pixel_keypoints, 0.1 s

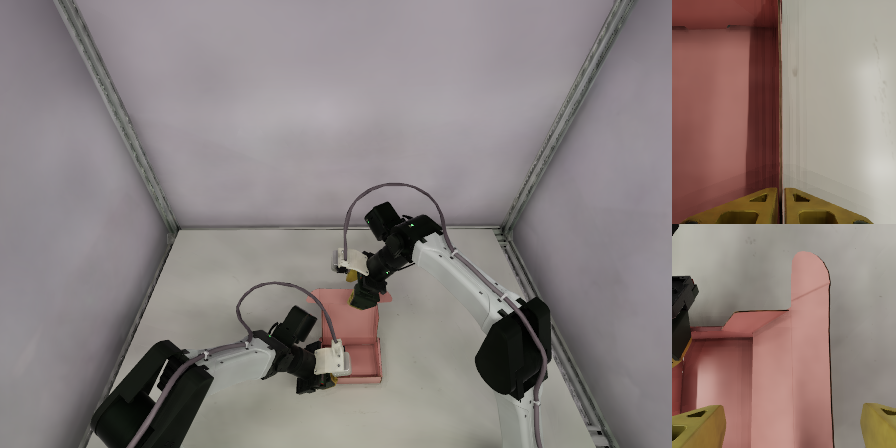R 36 155 793, -58 59 57, 0 -70 72, 58. L -7 364 797, 64 54 55, 1 70 -71, 1. Camera 861, 1 -70 -71

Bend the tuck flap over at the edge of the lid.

R548570533516626535515590527 L462705500497734503497724497
